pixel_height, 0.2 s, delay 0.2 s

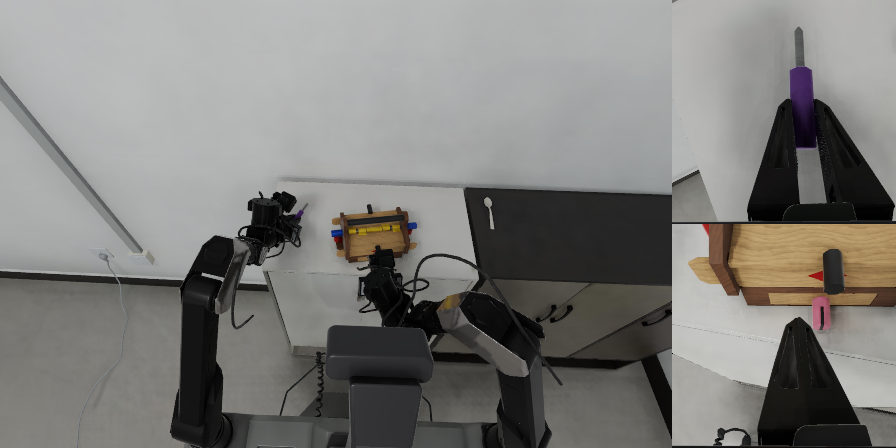R 95 847 442, -16 48 87, 99 5 15, 0. L -114 874 612, 38 55 74, 87 4 -48, 14. Camera 927, 0 83 56, 100 0 0

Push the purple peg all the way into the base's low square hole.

R367259101508498499500 L296232066504518503486
